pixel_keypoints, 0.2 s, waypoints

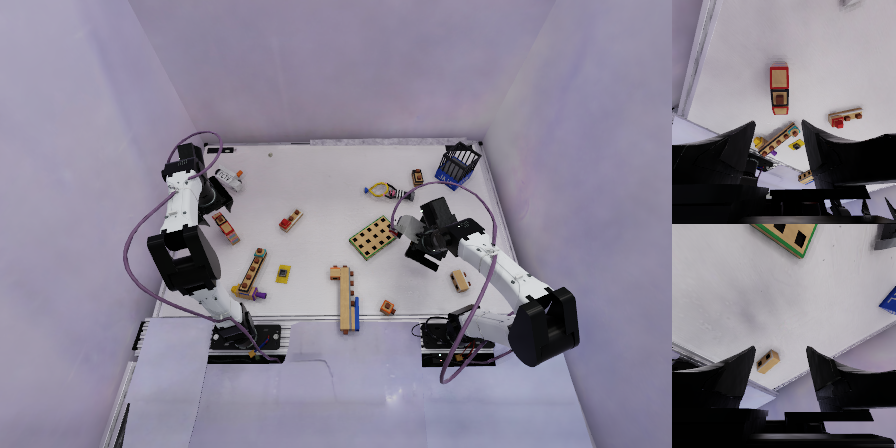R 293 81 942, -8 17 98, 45 -87 18, 81. L -370 -27 959, -18 29 94, 75 -58 32, 70. Camera 953, -2 -51 -86

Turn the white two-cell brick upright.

R618535496591566491612525498 L374466501395474502368500499
